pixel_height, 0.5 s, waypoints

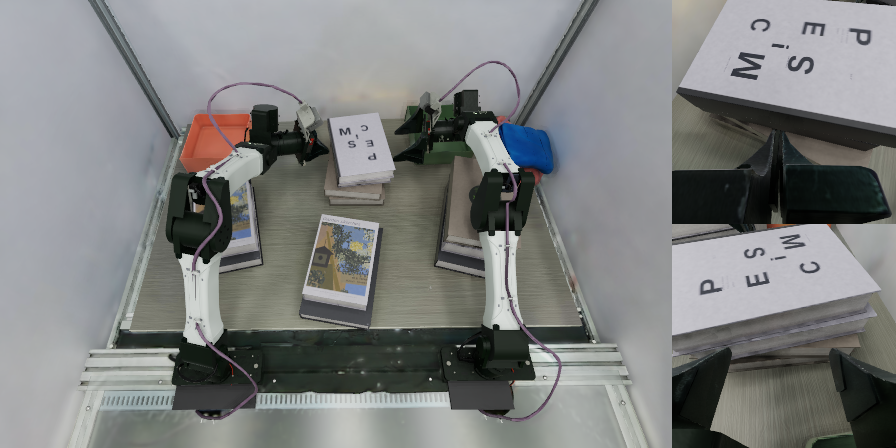R 168 728 685, -98 15 10, 11 2 99, 93. L -42 718 656, 88 30 38, 38 7 -92, 0. Camera 853, -1 87 50, 100 2 0

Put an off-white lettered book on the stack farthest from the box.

R400140137503499501501 L325151130499500500500
